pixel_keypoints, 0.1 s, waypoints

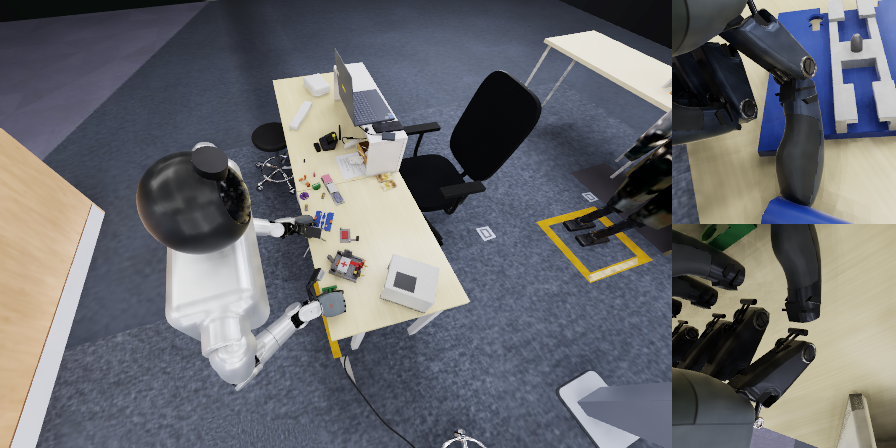R -22 287 1092, 0 10 100, 97 -24 3, 20, tips 22 90 50, 6 139 129, -22 87 78, -43 102 82, -63 120 75. L -107 50 1257, 36 69 63, -53 71 -47, 11, tips 20 -60 64, 13 -124 131, -18 -101 59, -38 -117 63, -56 -130 67. Camera 1081, 0 -56 -83

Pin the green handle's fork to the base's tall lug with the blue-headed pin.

R494610503491603503499601503t500501500 L467489500477518503479514497t500500500i500500500
